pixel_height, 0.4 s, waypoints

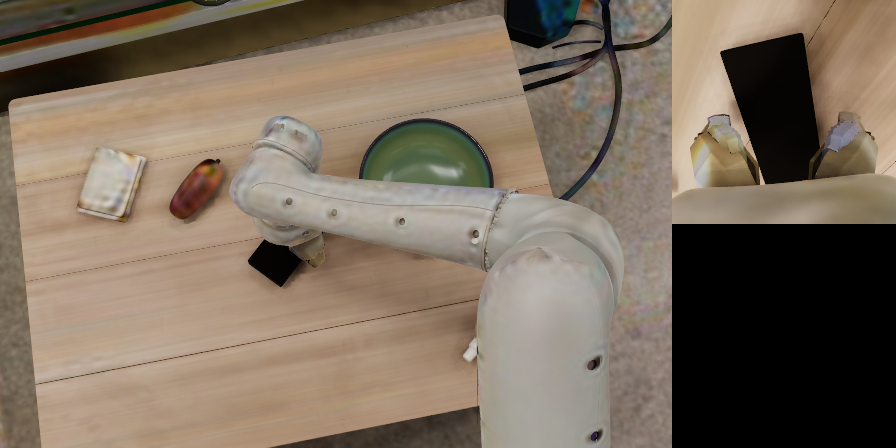R -62 1220 327, 0 100 0, 67 0 -74, 87. Camera 1250, 0 96 27, 100 0 0

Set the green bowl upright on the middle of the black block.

R324218085501487509468
